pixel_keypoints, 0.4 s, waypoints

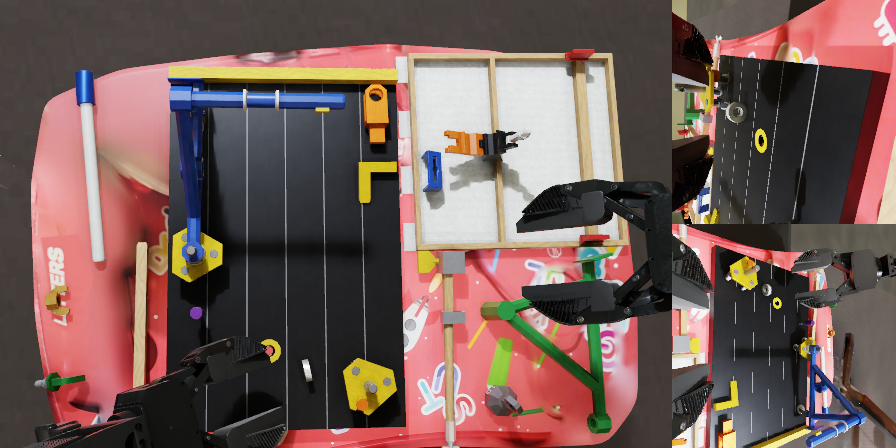R 180 33 678, -81 12 58, -5 -99 13, 50. L -70 171 754, 67 -11 74, -26 -96 10, 45. Camera 858, 8 -14 -99

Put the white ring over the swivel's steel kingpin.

R826532500694604500687500500 L339783516427688515440786514
